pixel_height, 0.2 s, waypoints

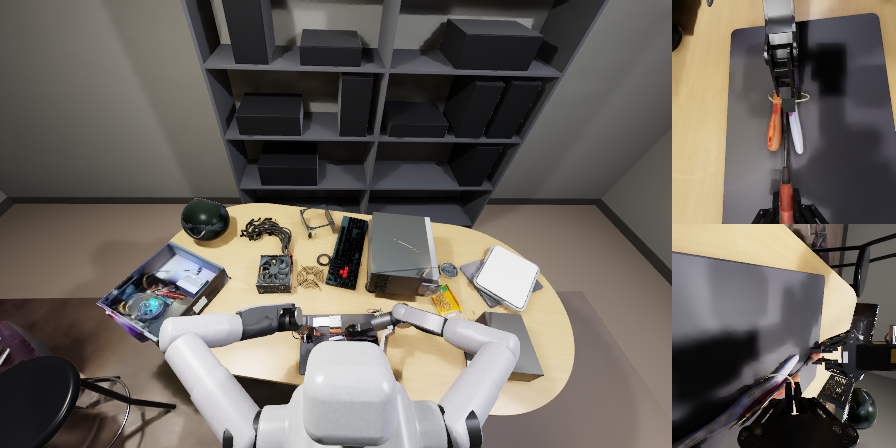R 70 1122 419, -82 57 -3, -57 -82 -2, 1. L -45 1138 422, 30 94 16, 5 15 -99, 16. Camera 1172, 2 74 67, 100 -3 0

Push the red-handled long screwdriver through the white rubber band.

R344334050500500500499 L318334034500500500484
